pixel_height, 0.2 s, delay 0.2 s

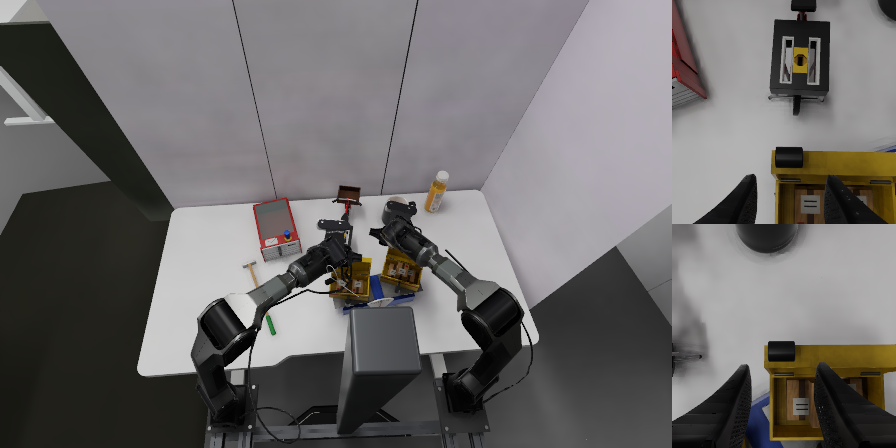R 171 864 513, 13 89 44, 95 1 -30, 36. L -1 863 462, 5 89 46, 100 0 -10, 37. Camera 1072, 0 84 55, 100 0 0

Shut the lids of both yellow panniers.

R394241182500500500499 L336255182500500500499
